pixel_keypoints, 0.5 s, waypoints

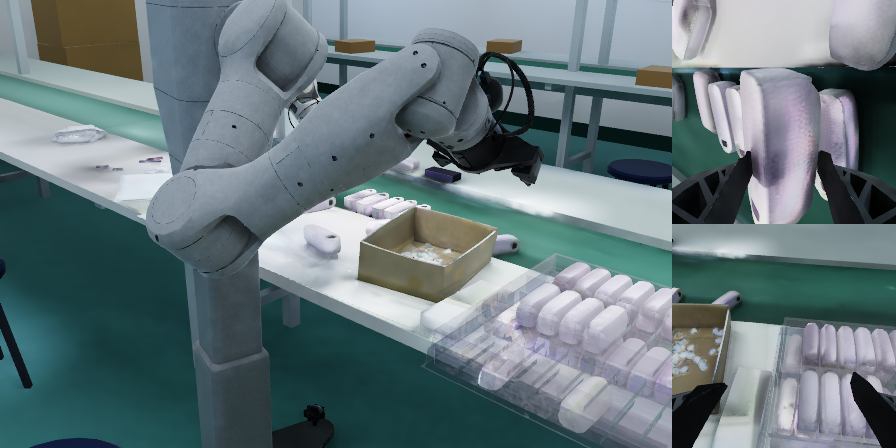R 235 -70 919, 49 33 81, 79 22 -57, 82. L 34 -135 1639, 55 83 -10, -45 40 80, 43. Camera 557, 0 -93 -36

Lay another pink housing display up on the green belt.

L479408549507461536514443549
